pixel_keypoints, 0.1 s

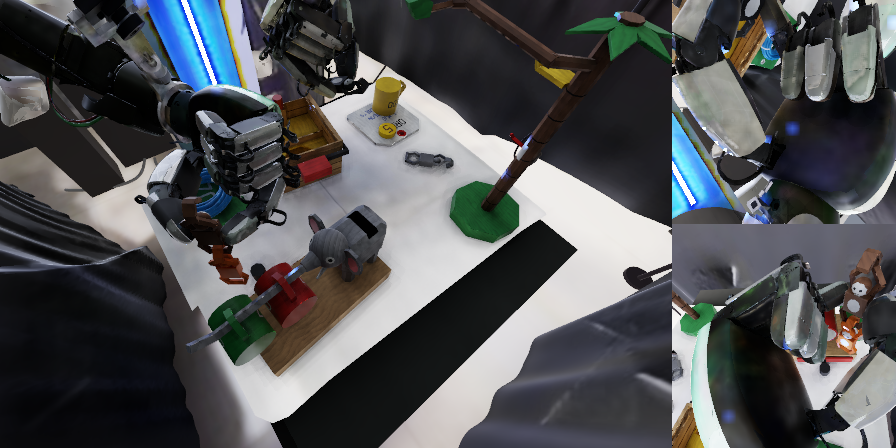R -108 6 260, -2 93 -37, -100 -4 -5, 19, tips 15 94 76, 16 48 80, 15 73 13, 34 72 4, 50 73 -9. L 2 -192 415, 3 53 85, -59 70 -42, 19, tips 36 -98 66, 34 -50 68, 19 -73 9, 32 -72 -5, 47 -70 -19. Camera 402, 2 -52 -85

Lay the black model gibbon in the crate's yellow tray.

R395343500386512498362511502t500500500 L494152500486302526494289505t500500500
